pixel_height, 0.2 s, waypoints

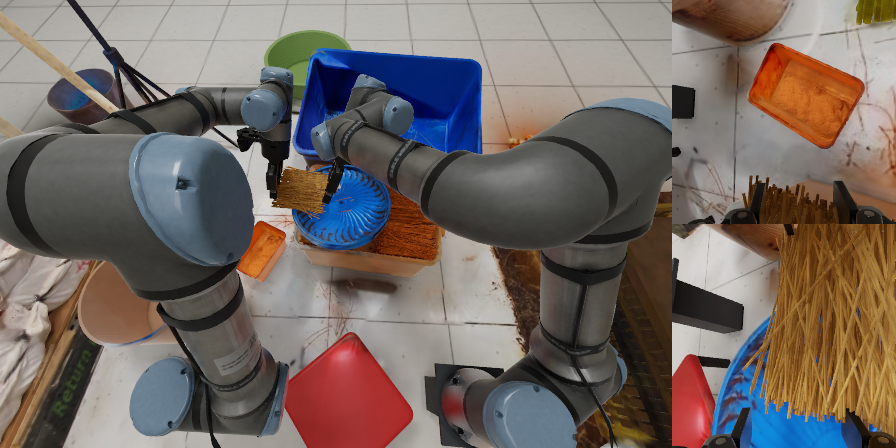R -45 678 428, -38 74 -56, 3 61 79, 63. L -201 685 455, -18 89 -42, -1 43 90, 50. Camera 1015, -2 89 45, 100 3 0

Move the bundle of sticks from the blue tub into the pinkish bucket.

R324198335500500501501 L275193326500500499499
